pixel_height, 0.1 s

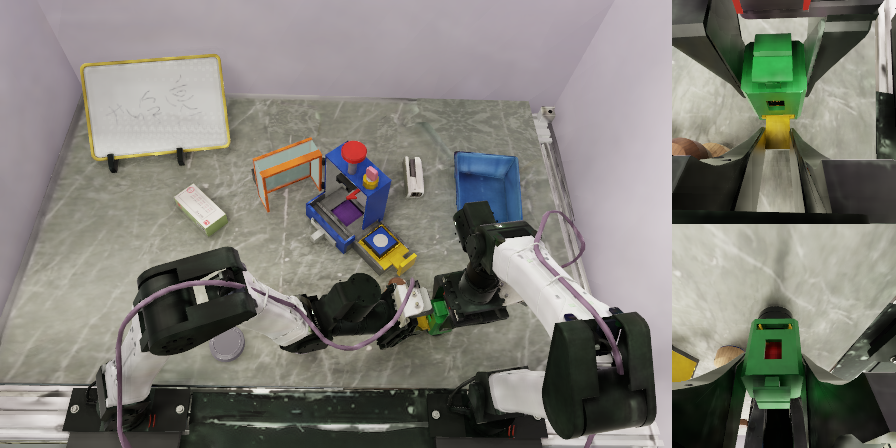R 233 878 342, 2 100 -3, 20 -3 -98, 46. L 183 897 331, 93 33 17, 18 0 -98, 22. Camera 938, 3 86 52, 100 -4 0

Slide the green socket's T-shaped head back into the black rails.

R445314060501500500518 L418321046501499498488
